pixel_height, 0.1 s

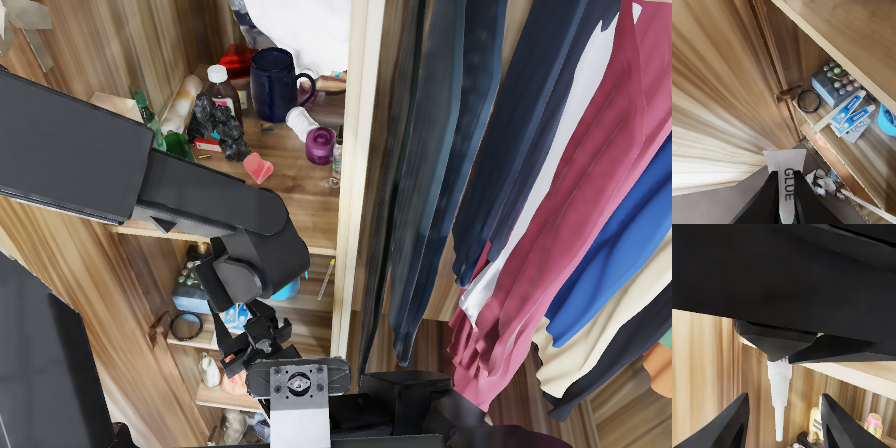R -136 574 363, -60 -22 77, 79 -5 60, 39. L -155 544 384, -59 71 40, 66 14 74, 8. Camera 977, 3 75 66, 100 -3 0

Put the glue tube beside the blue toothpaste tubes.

R221297407501499501461 L211275433500500500492
